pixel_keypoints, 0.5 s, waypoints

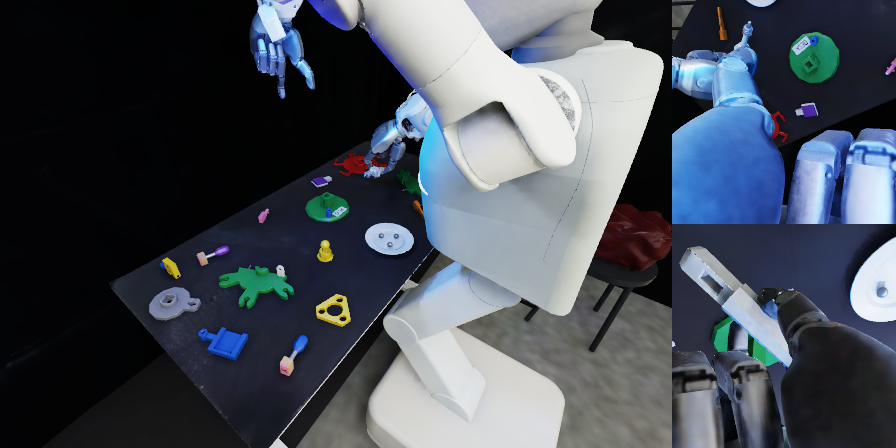R 146 -176 1015, 4 68 73, 88 31 -35, 22, tips -45 -79 200, -44 -110 200, -26 -76 100, -5 -78 93, 13 -85 83. L -101 -311 726, 26 90 36, -73 -6 68, 96, tips -57 45 197, -61 158 196, -25 77 99, -4 79 94, 15 84 84. Camera 622, 0 -79 -62

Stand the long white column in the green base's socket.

R535369531529424494534426501 L441216500442310500474293500i500500500
